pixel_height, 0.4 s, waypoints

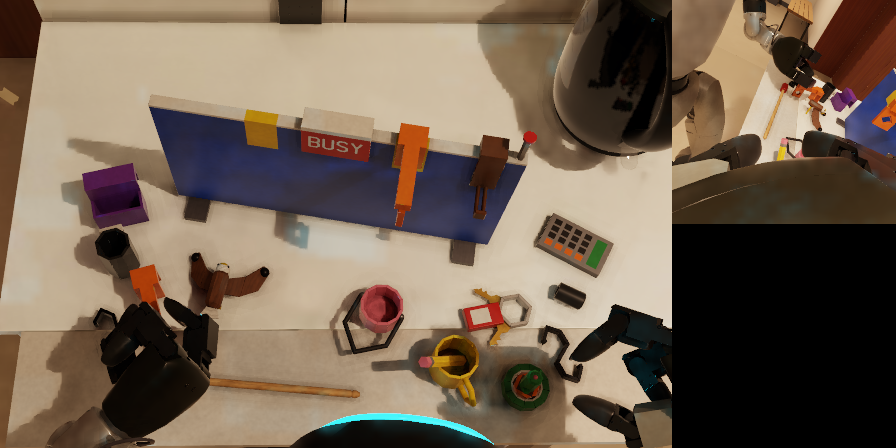R 217 684 163, -95 32 3, -12 -44 89, 29, tips -30 65 127, -27 101 122, -56 44 54. L -160 797 255, -29 24 93, 95 -2 30, 24, tips 7 70 130, 3 99 133, 43 41 59. Camera 871, 2 92 40, 100 -2 0

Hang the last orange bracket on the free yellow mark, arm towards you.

R580376187500500500498t500500500i500499500 L153320068497501501507t500501500i500500500
